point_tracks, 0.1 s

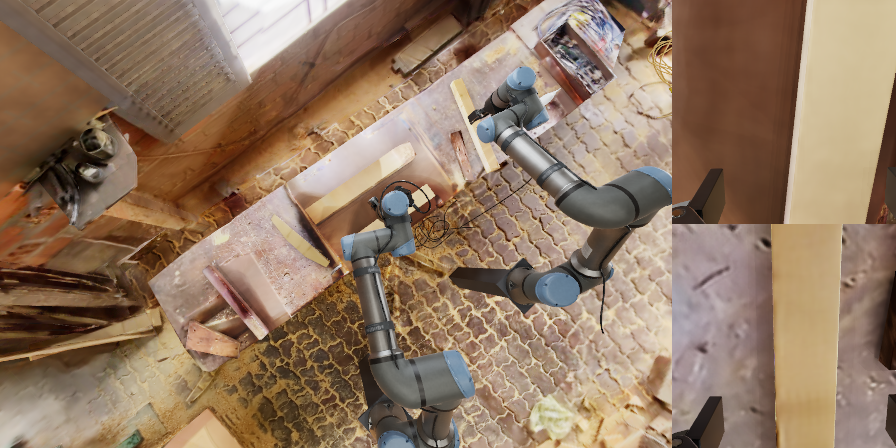R 594 -430 1352, 0 12 99, -94 34 -4, 88. L 176 -29 1273, 0 10 99, 66 74 -8, 87. Camera 1370, 0 -12 -99
0: (494.7, 105.4, 1.232)
1: (492.7, 115.0, 1.354)
2: (468.5, 123.4, 1.349)
10: (386.2, 212.2, 1.154)
11: (391.0, 226.9, 1.269)
12: (372.3, 206.3, 1.277)

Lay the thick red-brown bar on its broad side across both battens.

0: (494.7, 105.3, 1.232)
1: (492.8, 115.0, 1.354)
2: (468.6, 123.4, 1.349)
10: (348.3, 219.1, 1.153)
11: (359.1, 228.7, 1.271)
12: (335.1, 214.6, 1.274)
